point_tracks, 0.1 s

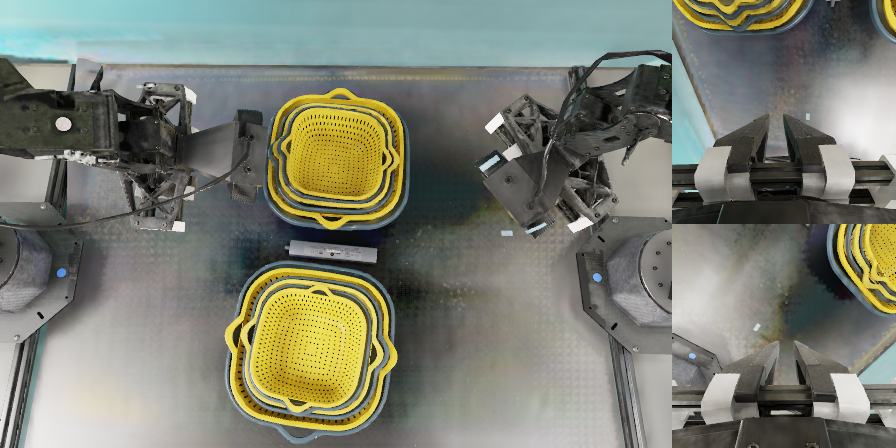R 218 -48 586, -18 28 94, -60 -79 12, 14. L -181 -65 574, 2 5 100, -7 100 -5, 14. Camera 716, 3 -29 -96
0: (574.6, 142.9, 0.472)
1: (520.1, 196.4, 0.583)
2: (502.4, 175.0, 0.588)
10: (145.8, 150.2, 0.455)
11: (186.6, 184.3, 0.574)
12: (189.1, 156.5, 0.575)

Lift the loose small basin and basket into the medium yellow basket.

0: (574.6, 142.9, 0.472)
1: (520.1, 196.4, 0.583)
2: (502.3, 174.9, 0.588)
10: (130.5, 149.7, 0.455)
11: (173.6, 184.4, 0.574)
12: (176.3, 156.8, 0.576)
